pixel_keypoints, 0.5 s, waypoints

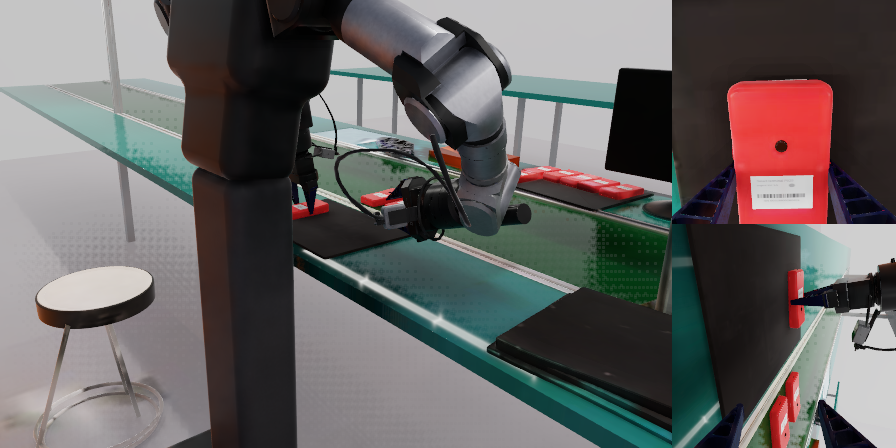R 116 -27 1250, -55 8 83, -21 -98 -4, 50. L -80 -42 1539, 18 88 43, 58 26 -77, 61. Camera 474, 0 -95 -32

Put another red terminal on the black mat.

R595471500559507500552454500 L465385496487458490463445502
